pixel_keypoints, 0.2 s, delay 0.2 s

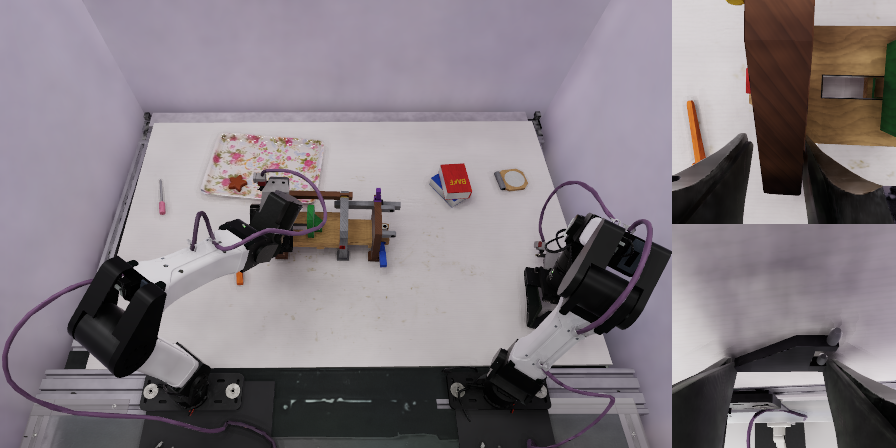R 459 214 977, -5 72 69, 98 17 -10, 62. L -138 28 1004, -5 -23 97, 100 2 6, 38. Camera 952, 0 -53 -85

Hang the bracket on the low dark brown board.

R733590487700639486719645489 L433562425456537431432536437
